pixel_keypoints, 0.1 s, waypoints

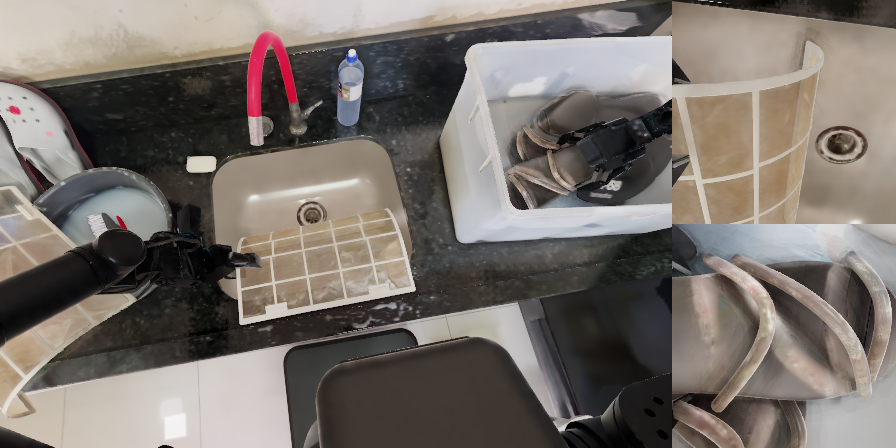R 489 -118 691, -19 27 95, -39 -90 18, 81. L -207 105 788, 55 19 81, 79 -45 -42, 50. Camera 775, 0 -30 -95

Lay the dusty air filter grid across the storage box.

R789373501738435506724398495 L371558499422558504407572496
